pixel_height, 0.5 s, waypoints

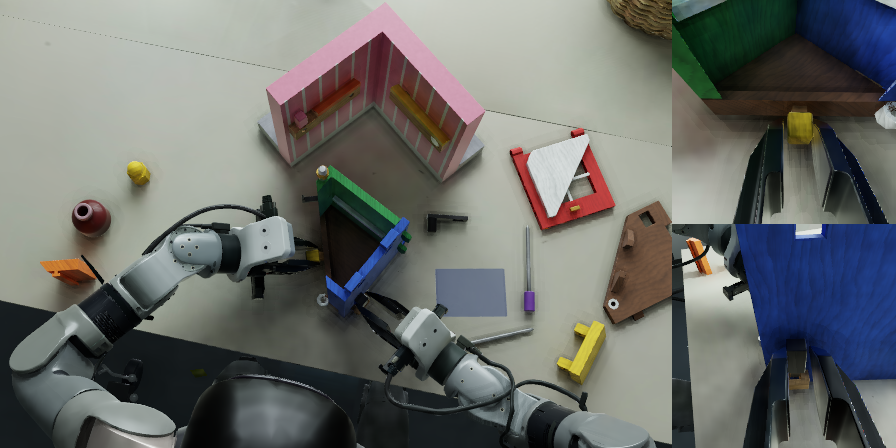R 38 881 128, -75 23 62, 64 1 77, 13. L -31 912 196, 86 50 9, 11 0 -99, 16. Camera 936, 0 97 25, 100 0 0

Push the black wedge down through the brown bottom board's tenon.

R368306049499499499487 L312257024500500500484
